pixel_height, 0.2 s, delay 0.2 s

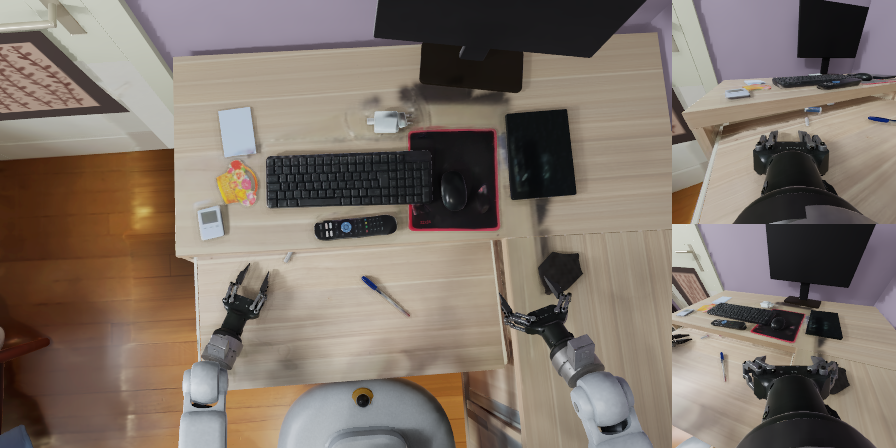R 397 1327 74, -27 61 75, 94 0 34, 102. L -191 1497 118, 32 34 88, 94 0 -35, 49. Camera 1509, 0 99 15, 100 0 0

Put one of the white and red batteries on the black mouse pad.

L268275023492506504499
